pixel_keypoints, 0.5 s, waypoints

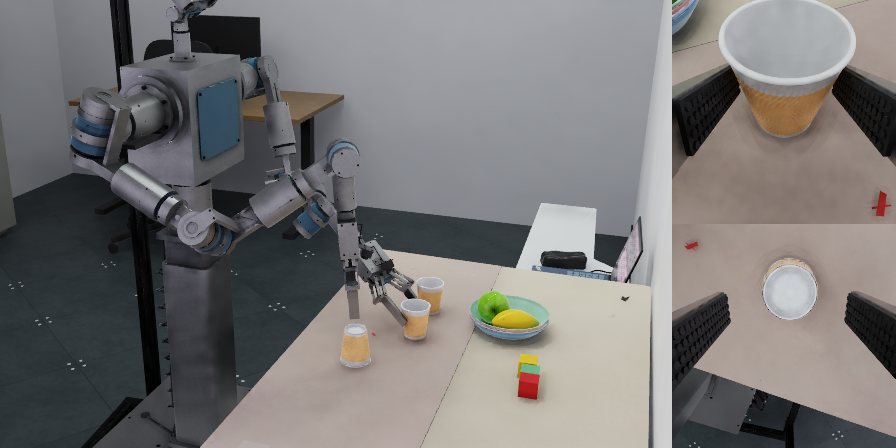R 39 185 1761, 8 93 35, 3 35 -94, 76. L 182 219 1898, 58 74 -35, -71 24 -66, 63. Camera 906, 0 -94 -34

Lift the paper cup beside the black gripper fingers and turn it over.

R515574507518632509521664506 L543573502558641498587621506
